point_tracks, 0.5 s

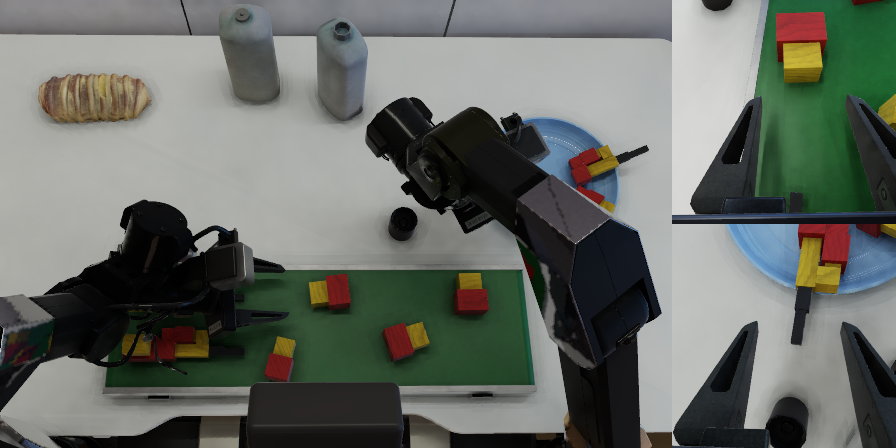R 181 -49 851, 41 -3 91, 44 88 -17, 52. L -75 84 810, 85 9 52, 11 93 -35, 55. Camera 865, 2 -35 -94
0: (453.8, 183.6, 0.741)
1: (463.1, 162.2, 0.857)
2: (489.6, 210.8, 0.844)
10: (180.1, 287.8, 0.748)
11: (277.3, 321.7, 0.797)
12: (272.5, 263.0, 0.823)

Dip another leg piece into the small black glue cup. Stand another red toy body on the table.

0: (458.8, 173.8, 0.744)
1: (472.0, 157.3, 0.859)
2: (494.2, 207.5, 0.845)
10: (180.0, 287.9, 0.748)
11: (277.3, 321.9, 0.797)
12: (272.5, 262.8, 0.823)
